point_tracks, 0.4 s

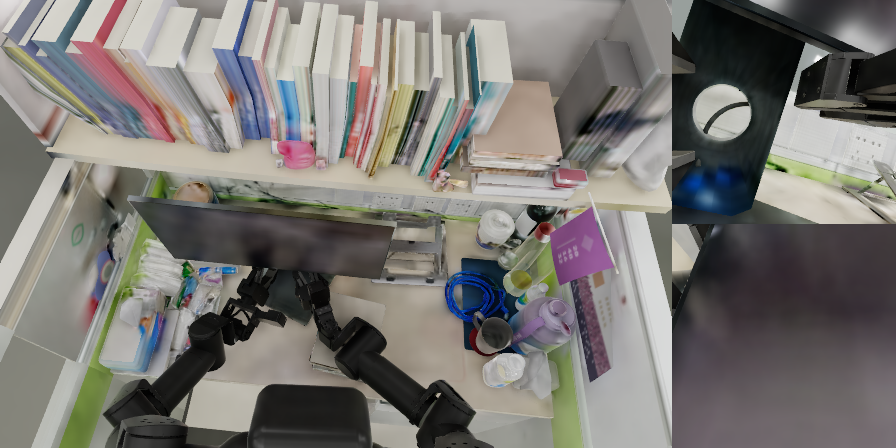R -95 115 1238, -38 -74 56, 92 -32 21, 22. L -192 111 1289, 40 -82 41, 28 54 79, 56. Camera 1264, 2 -49 -87
0: (317.3, 301.9, 1.171)
1: (294.6, 268.2, 1.233)
2: (308.9, 263.1, 1.242)
10: (249.5, 299.7, 1.239)
11: (274.6, 268.7, 1.319)
12: (264.1, 256.4, 1.259)

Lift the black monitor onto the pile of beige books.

0: (316.8, 303.3, 1.179)
1: (294.1, 270.8, 1.244)
2: (308.0, 265.5, 1.253)
10: (250.1, 295.7, 1.239)
11: (274.8, 266.3, 1.325)
12: (269.4, 254.2, 1.260)
